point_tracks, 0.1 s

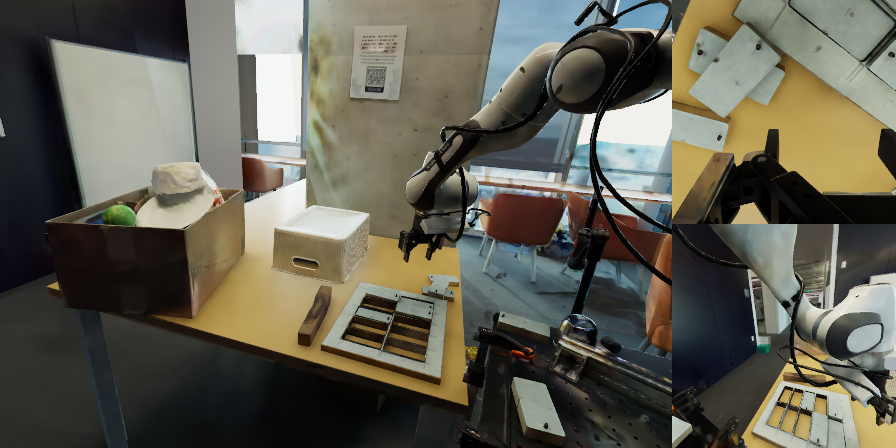R 256 111 1031, -8 89 45, -96 5 -28, 75. Camera 559, 5 -95 -32
0: (424.9, 225.5, 0.976)
1: (430.2, 257.9, 1.044)
2: (403.6, 260.3, 1.018)

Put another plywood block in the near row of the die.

0: (443.3, 221.3, 0.989)
1: (452.7, 259.1, 1.021)
2: (421.8, 254.5, 1.042)
